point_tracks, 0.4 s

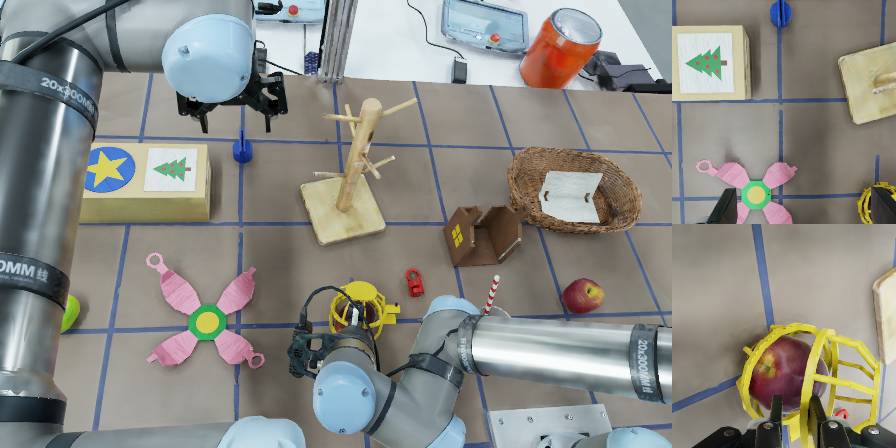R 35 196 883, 9 -5 99, 10 -99 -6, 21. L -149 -144 724, -10 45 89, 99 -4 13, 88. Camera 954, 14 -50 -86
0: (351.3, 350.6, 0.763)
1: (353.7, 341.1, 0.884)
2: (356.0, 319.0, 0.882)
10: (229.2, 70.0, 0.618)
11: (273.1, 128.1, 0.731)
12: (200.7, 129.3, 0.717)

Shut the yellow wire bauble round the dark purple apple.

0: (353.6, 355.6, 0.774)
1: (350.1, 354.8, 0.892)
2: (355.0, 332.6, 0.895)
10: (229.2, 70.0, 0.618)
11: (273.2, 128.1, 0.731)
12: (200.7, 129.3, 0.717)
